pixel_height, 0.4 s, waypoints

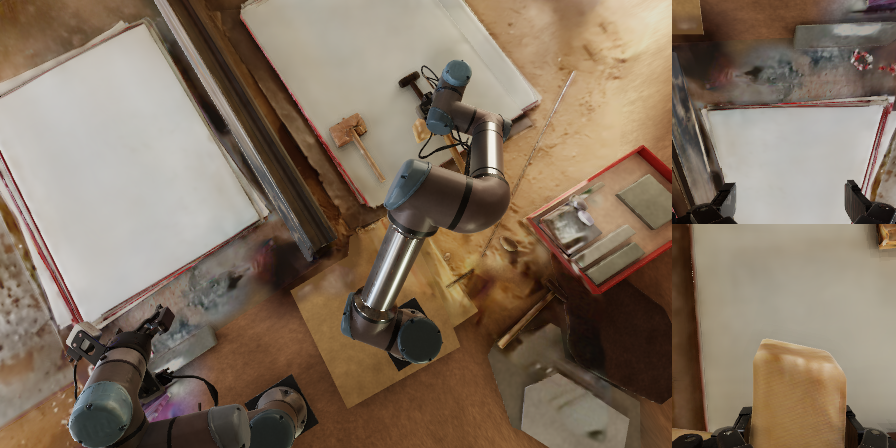R 328 1339 598, 0 100 -3, -46 3 89, 70. L -407 890 -40, -25 88 41, -86 -1 -52, 87. Camera 1408, 0 98 18, 100 0 0

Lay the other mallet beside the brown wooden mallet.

R392110024499491501460 L141320518500500500501
